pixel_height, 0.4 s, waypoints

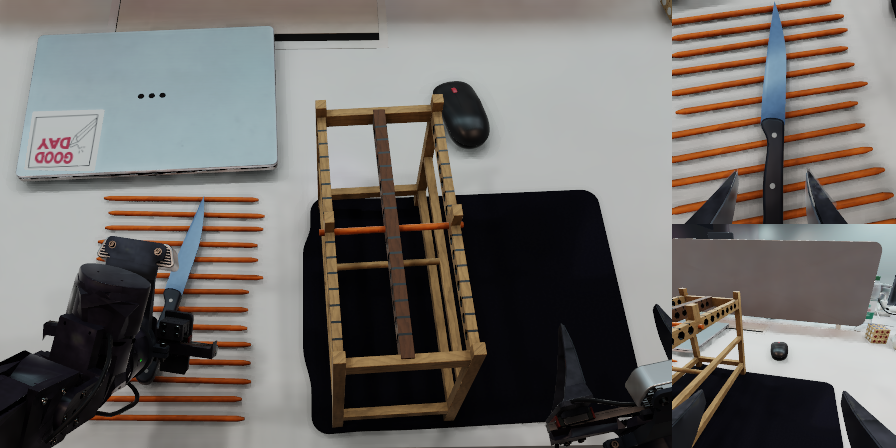R 250 647 258, -20 -3 98, 98 -3 20, 86. L -190 778 322, 10 78 61, 99 0 -16, 45. Camera 830, 0 87 49, 100 -1 0

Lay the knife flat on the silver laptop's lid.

R614330183 L163319023500505499499
